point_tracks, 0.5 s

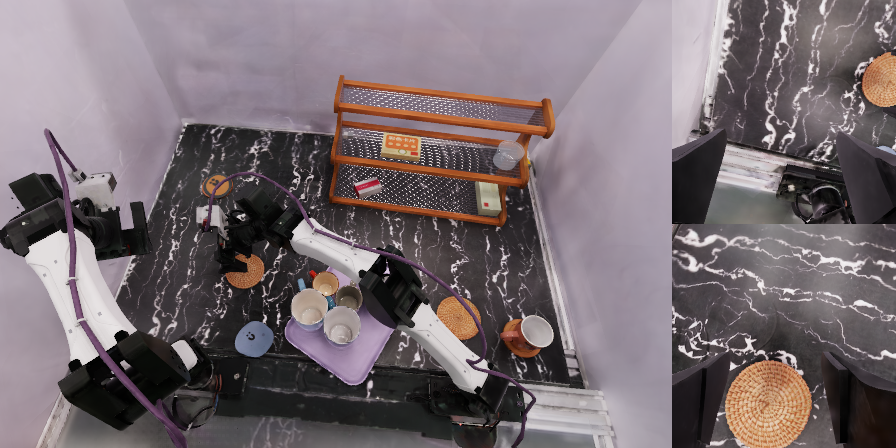R -281 74 874, -89 37 28, -19 -85 50, 71. L -430 49 740, -10 0 100, 98 -15 10, 89. Camera 893, 1 -50 -86
0: (260.6, 236.9, 0.840)
1: (220.0, 272.0, 0.851)
2: (218.8, 238.2, 0.897)
10: (91.4, 253.1, 0.621)
11: (152.7, 243.9, 0.745)
12: (96.9, 252.5, 0.735)

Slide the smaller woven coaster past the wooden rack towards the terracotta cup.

0: (259.2, 247.6, 0.864)
1: (223.3, 283.7, 0.882)
2: (221.6, 250.5, 0.929)
10: (91.3, 253.0, 0.620)
11: (152.8, 243.7, 0.745)
12: (96.7, 252.4, 0.735)
